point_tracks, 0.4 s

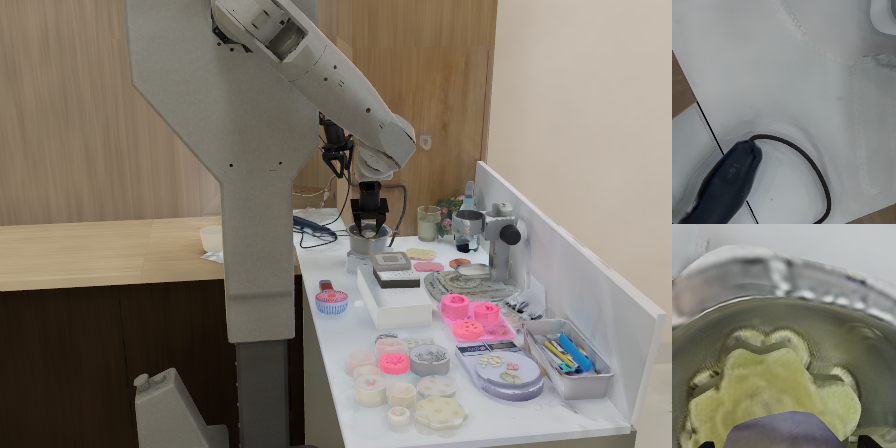R 93 19 2277, -1 81 58, 100 -3 6, 43. L 22 -160 2379, 23 93 27, -28 33 -90, 89. Base. Camera 918, 0 -94 -34
0: (369.8, 195.8, 2.208)
1: (357.4, 231.1, 2.276)
2: (379.5, 230.5, 2.279)
10: (334.2, 131.4, 2.347)
11: (338.4, 175.3, 2.330)
12: (348.2, 165.4, 2.429)
base: (0.000, 0.000, 0.000)

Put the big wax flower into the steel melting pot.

0: (370.7, 198.9, 2.212)
1: (356.2, 234.1, 2.281)
2: (382.9, 233.1, 2.284)
10: (334.2, 131.4, 2.347)
11: (338.4, 175.3, 2.330)
12: (348.2, 165.3, 2.429)
base: (0.000, 0.000, -0.001)
